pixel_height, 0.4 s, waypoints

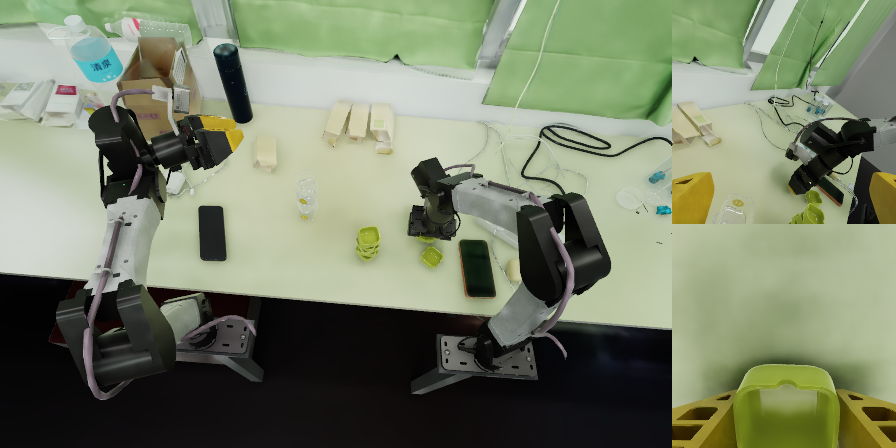R 244 836 431, 4 99 14, 99 -2 -14, 43. L -176 518 471, 90 0 43, 37 -52 -77, 79. Camera 852, 2 88 48, 100 -2 0

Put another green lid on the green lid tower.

R426225061500487500489 L232130334500500500499
